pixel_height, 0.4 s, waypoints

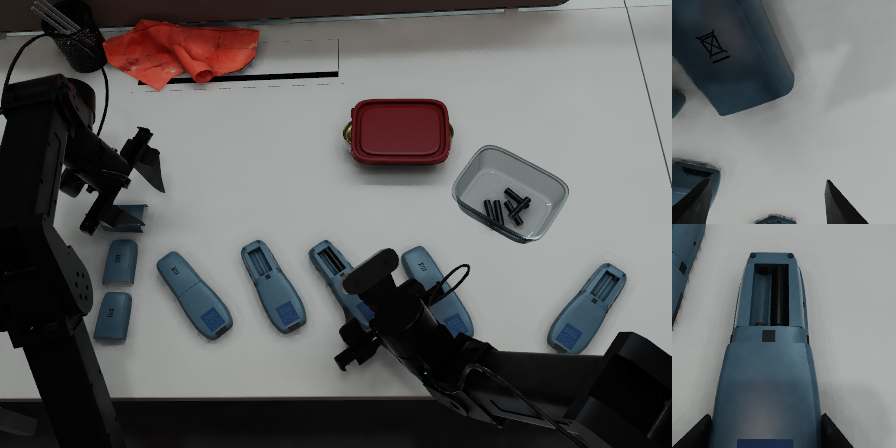R -25 861 294, -48 61 63, 81 4 58, 51. L -343 827 444, 29 95 -6, 41 -7 91, 55. Camera 882, -7 90 44, 100 8 0

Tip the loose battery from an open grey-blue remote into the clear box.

R363304022499499501513 L231211054521600509499
